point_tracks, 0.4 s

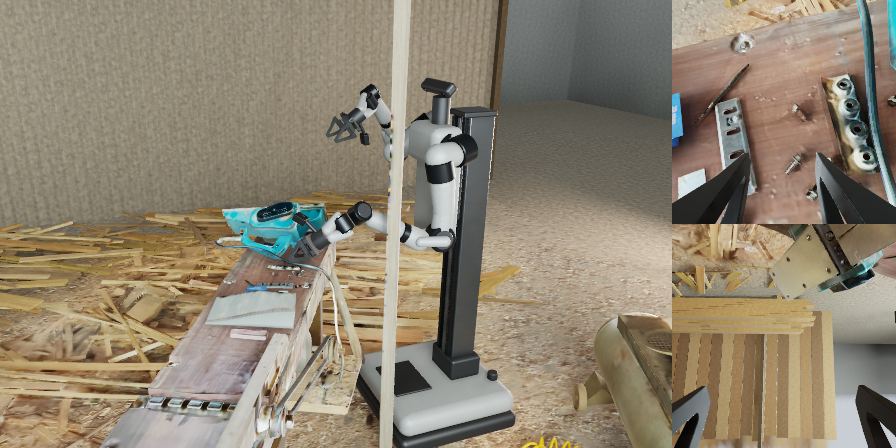R -10 -316 2167, -75 66 -4, 34 34 -88, 89. L -131 103 1875, -78 52 35, 29 -20 94, 42. Camera 818, 0 -94 -34
0: (358.1, 115.6, 2.171)
1: (328.4, 134.0, 2.215)
2: (338.4, 140.3, 2.119)
10: (323.9, 237.3, 1.832)
11: (298.0, 254.3, 1.904)
12: (290.9, 259.2, 1.845)

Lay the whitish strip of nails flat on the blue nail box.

10: (317.1, 247.9, 1.780)
11: (288.4, 268.3, 1.835)
12: (285.6, 275.2, 1.774)
